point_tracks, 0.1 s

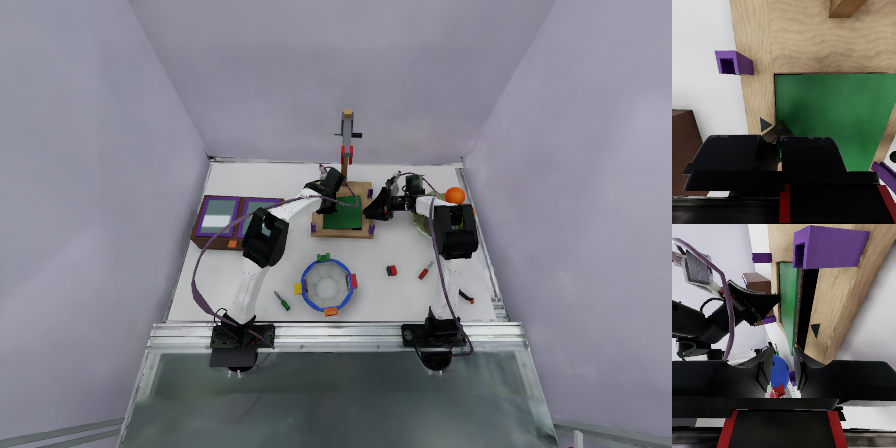R 123 -45 1061, -91 1 42, 37 48 80, 34. L -39 -56 1110, 0 -3 100, 100 3 0, 0. Camera 973, 2 -50 -87
0: (399.4, 211.5, 1.011)
1: (366.0, 208.6, 1.039)
2: (369.9, 215.8, 1.082)
10: (325.1, 209.5, 0.990)
11: (328.8, 210.2, 1.110)
12: (323.8, 210.0, 1.110)

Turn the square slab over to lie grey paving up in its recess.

10: (325.0, 210.7, 0.998)
11: (328.8, 211.3, 1.118)
12: (323.8, 211.1, 1.118)
